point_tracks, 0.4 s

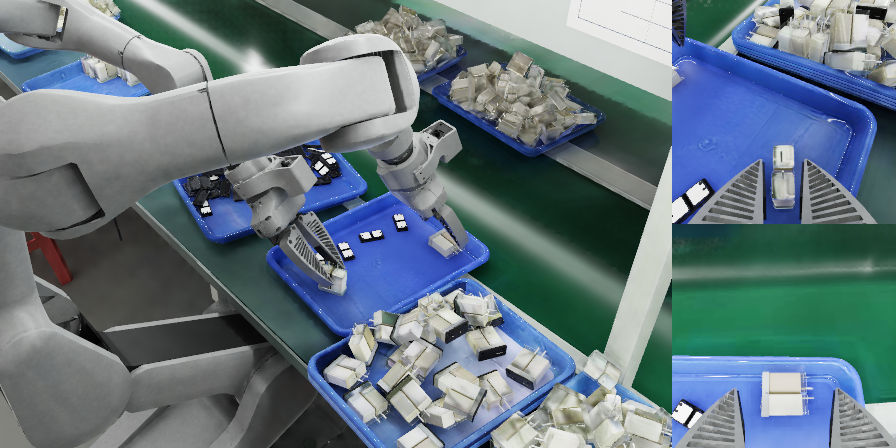R 189 6 1327, 40 49 77, 60 50 -63, 83. L -9 79 1268, 59 76 27, -43 58 -69, 33. Camera 910, -1 -77 -64
0: (422.2, 191.4, 1.235)
1: (424.1, 213.2, 1.360)
2: (464.3, 242.6, 1.295)
10: (286.7, 216.7, 1.236)
11: (323.6, 281.2, 1.250)
12: (337.2, 261.5, 1.287)

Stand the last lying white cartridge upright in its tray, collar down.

0: (420.7, 200.4, 1.245)
1: (422.3, 221.6, 1.370)
2: (462.9, 250.9, 1.305)
10: (282.5, 210.6, 1.232)
11: (319.2, 275.7, 1.245)
12: (333.6, 255.3, 1.284)
